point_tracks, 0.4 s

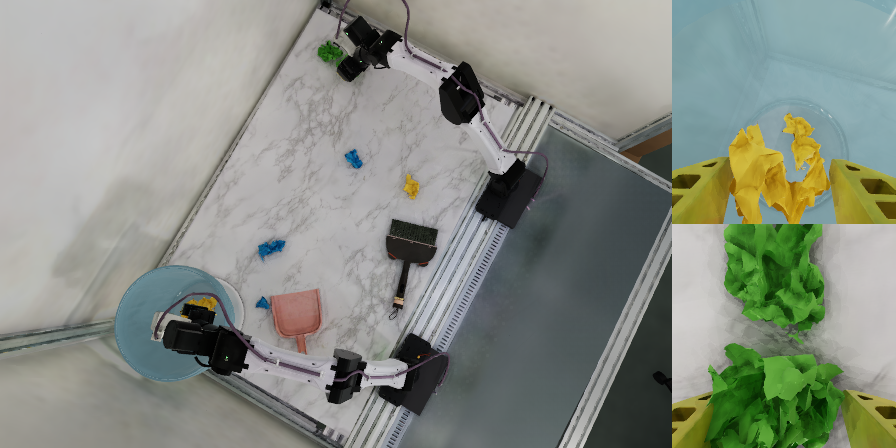R 43 -498 1403, -32 -16 93, 65 -75 10, 65. L -372 242 1086, -65 -2 76, 22 -96 16, 52. Camera 1344, 0 -14 -99
0: (364.5, 56.9, 1.292)
1: (340.8, 74.0, 1.399)
2: (358.6, 54.3, 1.408)
10: (203.4, 334.8, 0.995)
11: (186.0, 309.7, 1.092)
12: (177.8, 339.6, 1.080)

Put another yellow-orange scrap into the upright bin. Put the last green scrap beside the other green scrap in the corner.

0: (364.5, 56.9, 1.292)
1: (341.3, 73.4, 1.400)
2: (358.1, 54.8, 1.407)
10: (191.6, 329.3, 1.047)
11: (176.2, 308.1, 1.145)
12: (168.9, 334.7, 1.132)
